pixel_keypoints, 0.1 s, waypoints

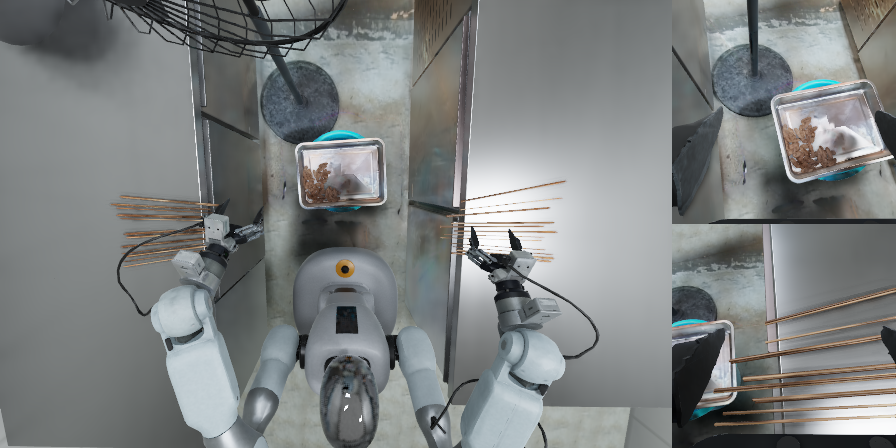R 394 11 695, 5 -83 55, 100 7 2, 92. L -236 -54 714, 21 -76 62, 98 20 -9, 92. Camera 1600, -2 14 -99

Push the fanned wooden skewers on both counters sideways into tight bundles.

R672590528637521521679526525 L371566498412509490372501492
